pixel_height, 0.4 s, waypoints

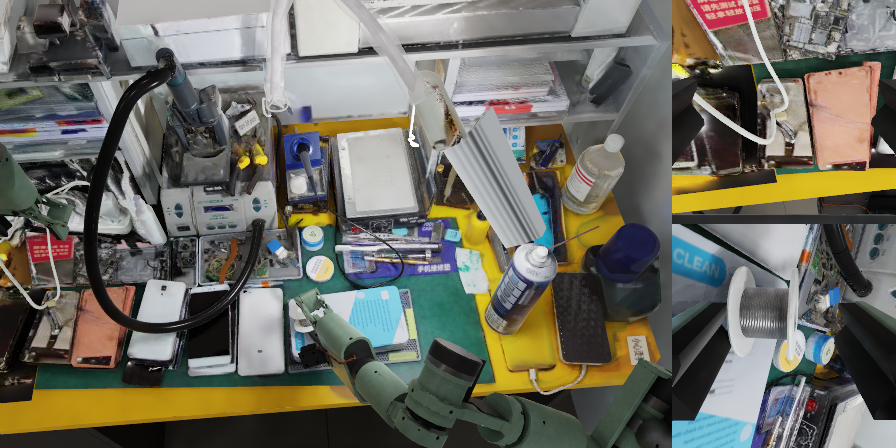R -41 862 359, -40 64 65, -32 -77 55, 51. L -457 764 455, 0 100 2, 100 0 -7, 75. Camera 941, 0 85 52, 100 0 0

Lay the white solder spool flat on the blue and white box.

R313322078500500500501 L035233177500500500500
